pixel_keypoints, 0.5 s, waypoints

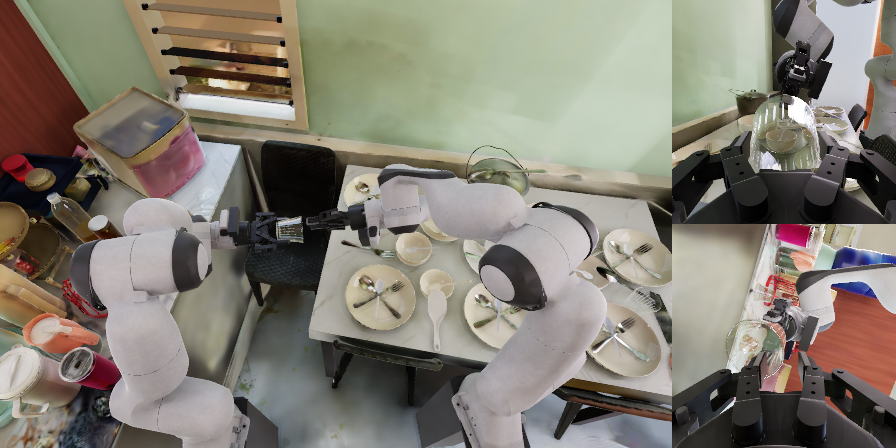R -64 -2 1114, -98 13 15, -18 -30 -94, 34. L -154 20 1154, 100 -7 5, 9 81 -57, 65. Camera 1152, -1 -57 -82

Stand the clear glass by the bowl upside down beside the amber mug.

R544482488505494484502487491 L387509493426521522427503502
